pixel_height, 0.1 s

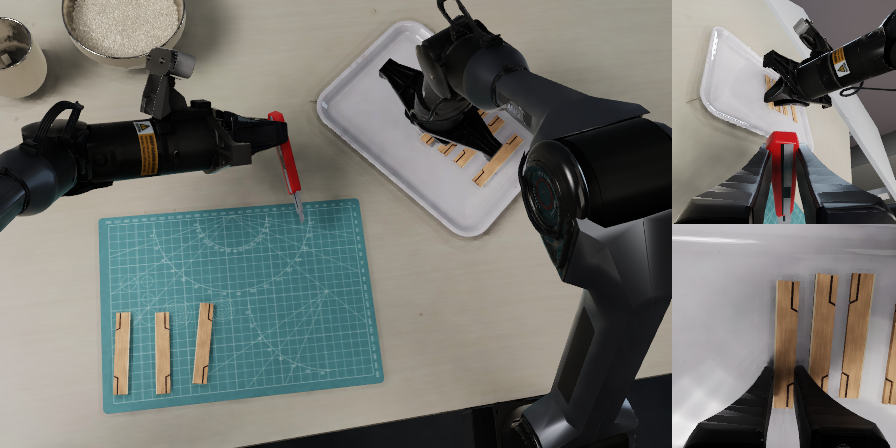R 211 830 427, 18 97 15, 75 -3 -67, 13. L 7 740 367, 91 29 29, 40 -76 -51, 16. Camera 850, 10 94 33, 99 -10 0

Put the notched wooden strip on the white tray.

R438122024502500500487 L270131109500500500484
